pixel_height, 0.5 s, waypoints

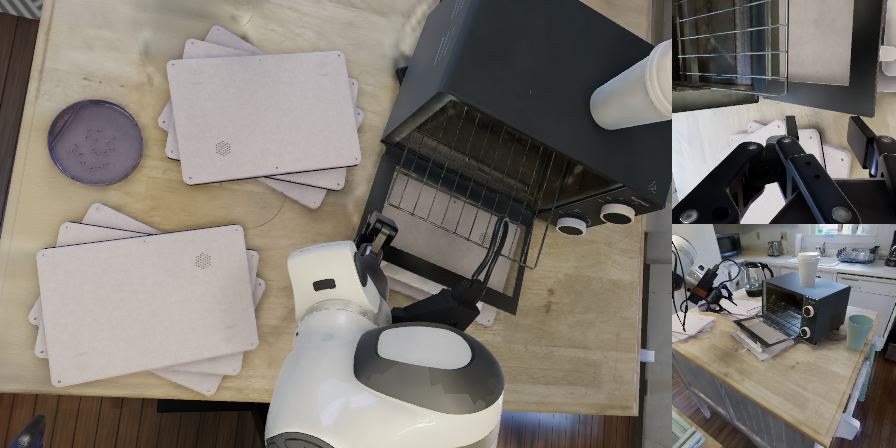R 208 616 39, 39 76 53, -28 64 -71, 42. Camera 735, 26 96 8, 97 -26 0

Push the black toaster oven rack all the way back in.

R461281124535514494501
